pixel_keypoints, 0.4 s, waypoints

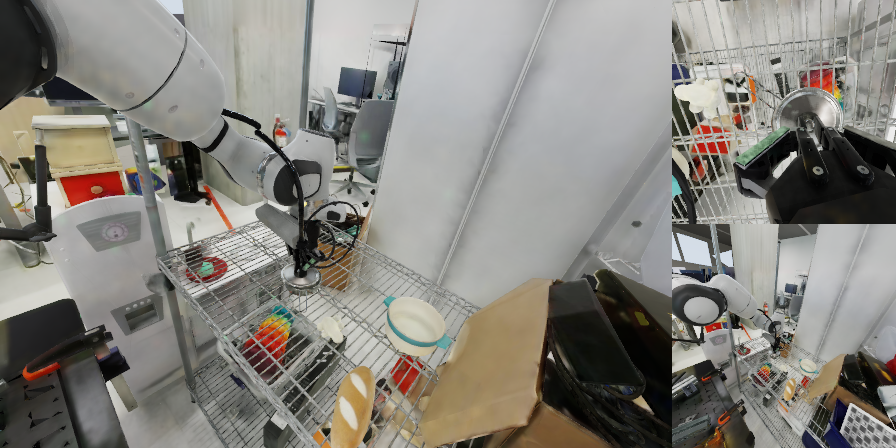R -91 118 704, -15 86 48, -69 -44 57, 17. Camera 512, 12 -86 -49

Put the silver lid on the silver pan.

R471512507470574514466568500
